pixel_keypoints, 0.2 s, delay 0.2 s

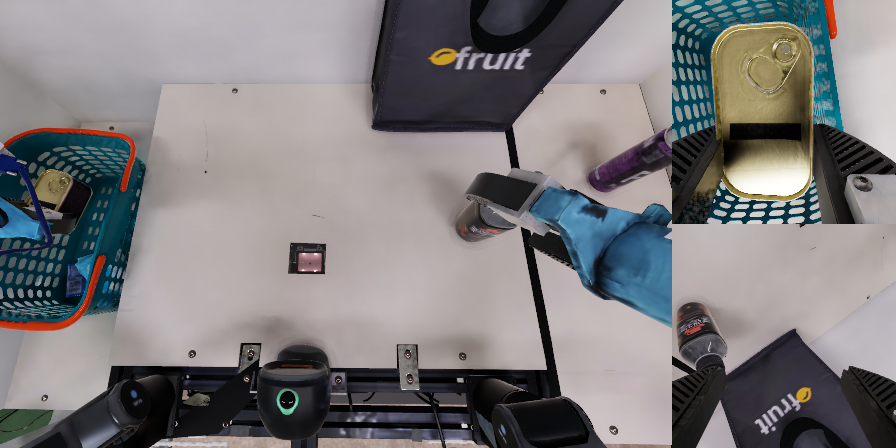R 181 -6 310, -26 -32 91, -81 -44 -38, 96. L -466 -16 490, -3 -3 100, 96 29 3, 55. Camera 731, -1 -28 -96

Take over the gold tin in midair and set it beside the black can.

R766538592663531561611433557 L141455414244469433225451438
